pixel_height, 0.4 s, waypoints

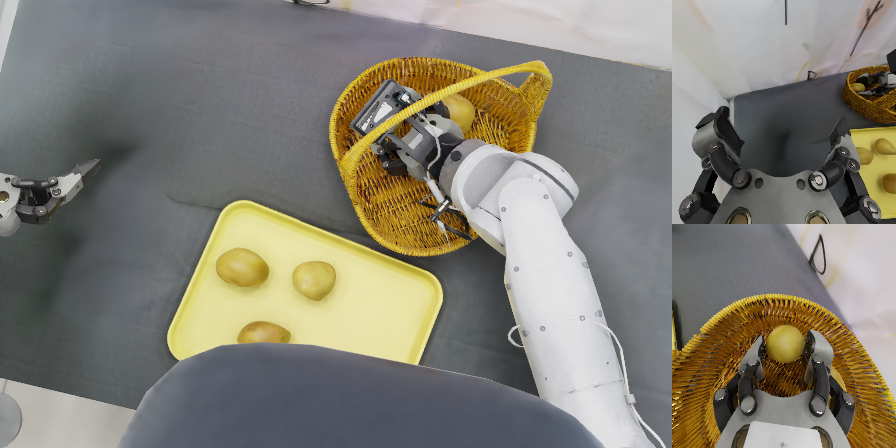R 58 982 302, -58 57 58, 63 -14 77, 53. L -299 804 233, 44 28 85, 89 0 -46, 121. Camera 1034, 0 99 17, 100 0 0

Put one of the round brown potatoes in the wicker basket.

R389119063501500503511
